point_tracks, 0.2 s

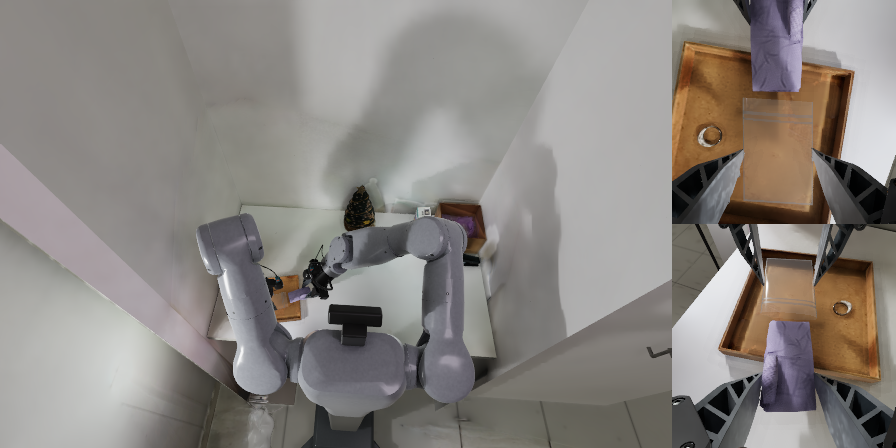R -104 229 1216, -57 59 57, -28 -79 54, 37. L -213 262 1203, 22 49 84, 29 80 -53, 54. Camera 1187, 0 -56 -83
0: (325.1, 273.5, 1.148)
1: (307.3, 299.3, 1.201)
2: (303.3, 284.3, 1.231)
10: (257.7, 290.4, 1.102)
11: (274.3, 312.6, 1.184)
12: (270.1, 292.4, 1.223)

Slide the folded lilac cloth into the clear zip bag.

0: (323.6, 273.8, 1.147)
1: (305.7, 299.2, 1.201)
2: (302.0, 285.0, 1.230)
10: (257.7, 290.3, 1.102)
11: (274.0, 311.2, 1.186)
12: (270.3, 293.6, 1.221)
